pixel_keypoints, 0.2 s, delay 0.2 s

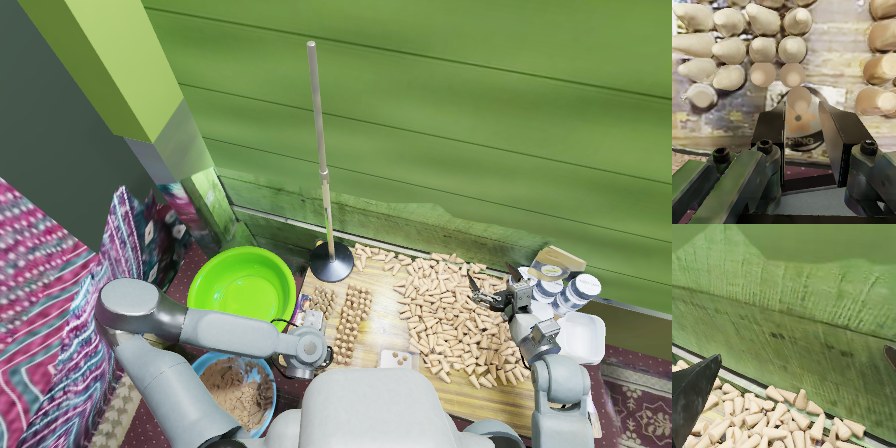R 376 109 1007, -24 -69 68, 96 -25 9, 101. L -54 366 1119, 4 36 93, 99 13 -9, 21. Camera 1176, -2 -50 -87

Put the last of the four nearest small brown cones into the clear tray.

L477692502485696503477694501
